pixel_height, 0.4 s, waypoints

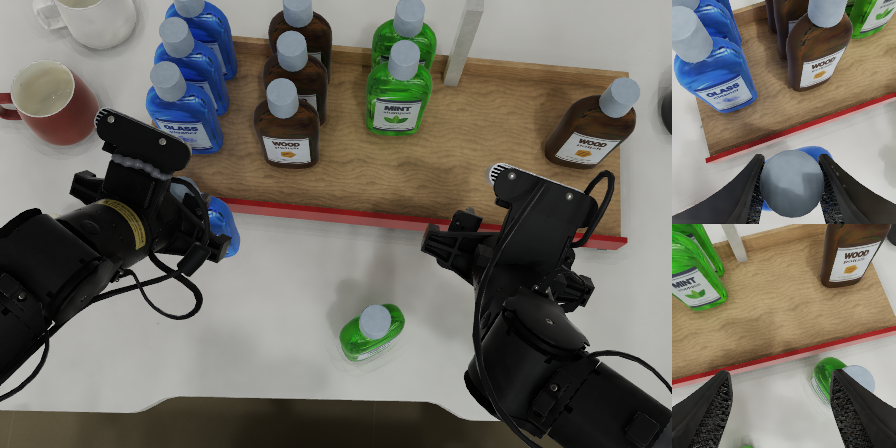R 153 631 174, 14 78 61, 95 8 -31, 59. L -145 640 211, 22 84 50, 91 1 -42, 31. Camera 864, 0 96 28, 100 0 0

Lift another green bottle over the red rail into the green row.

R540274203489516495501 L154107247504500497486
